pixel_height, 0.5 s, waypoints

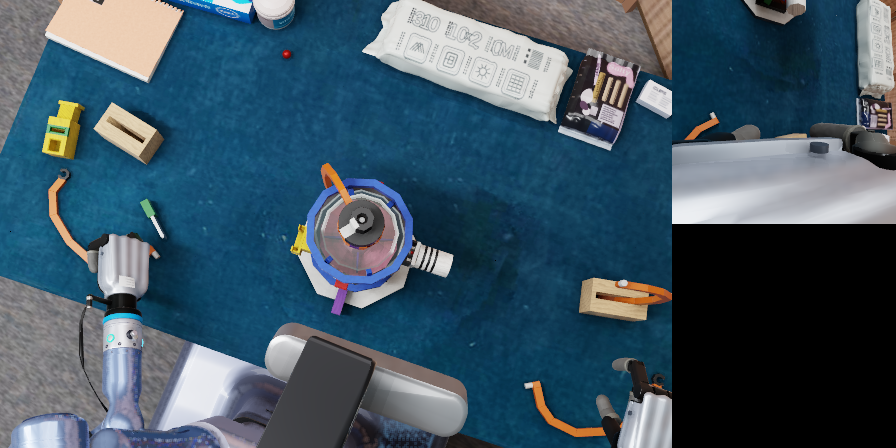R 373 1079 -40, -34 77 55, 29 -47 84, 42, tips -23 76 135, -29 135 135, -29 84 76, -47 87 73, -63 88 64. L -377 1321 152, -33 94 7, 21 0 98, 47, tips 33 74 136, 38 140 133, 36 85 76, 53 87 71, 71 91 66. Camera 1363, 0 99 17, 100 0 0

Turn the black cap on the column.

R611385284500500500507t500501500i500499500 L114265036500500501479t499509498i499490498
